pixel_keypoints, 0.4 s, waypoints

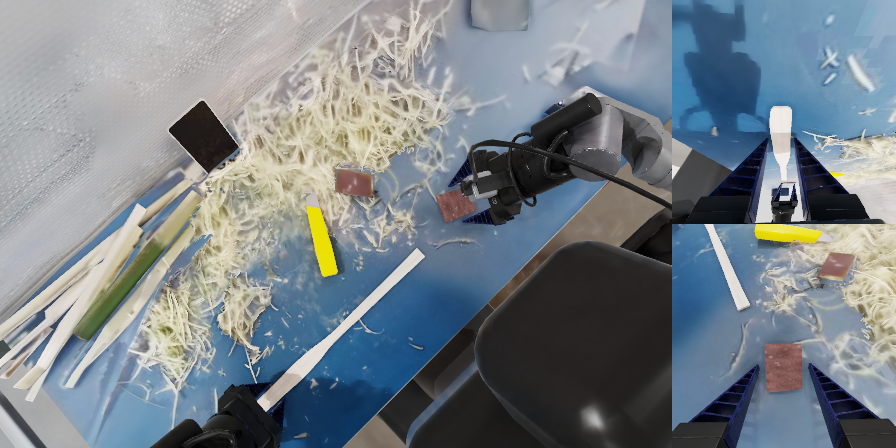R 235 -41 985, -57 33 75, -32 -93 16, 72. L -112 307 928, 28 -10 95, -68 -72 13, 37. Camera 979, -1 -17 -98

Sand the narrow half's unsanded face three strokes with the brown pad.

R673430503631503502613433503 L408802500427735500450775500
